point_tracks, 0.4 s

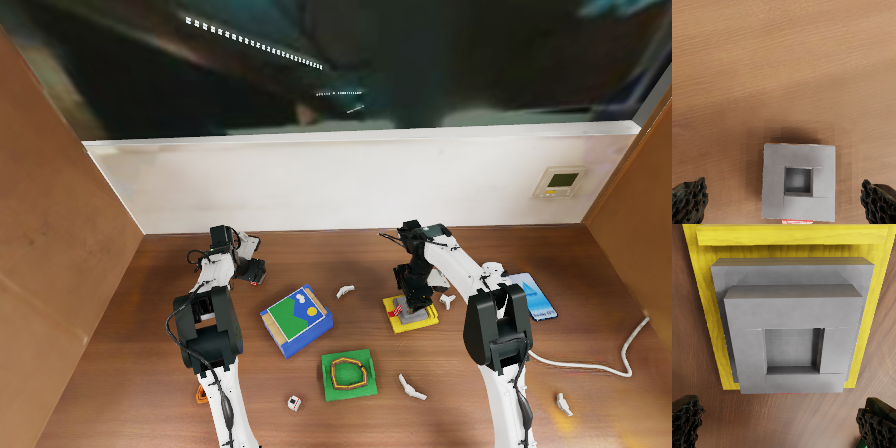R 198 207 906, -11 72 68, 22 69 -69, 74. L -266 142 1020, 15 21 97, 96 20 -19, 71. Camera 882, -3 -69 -72
0: (418.6, 271.1, 0.825)
1: (400.3, 284.1, 0.939)
2: (412.8, 312.3, 0.874)
10: (234.9, 265.7, 0.904)
11: (265.2, 272.2, 1.012)
12: (238.9, 265.7, 1.029)

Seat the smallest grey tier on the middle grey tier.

0: (418.6, 271.0, 0.825)
1: (400.3, 284.0, 0.939)
2: (412.7, 312.2, 0.874)
10: (239.2, 271.6, 0.926)
11: (268.6, 278.8, 1.031)
12: (242.9, 272.7, 1.050)
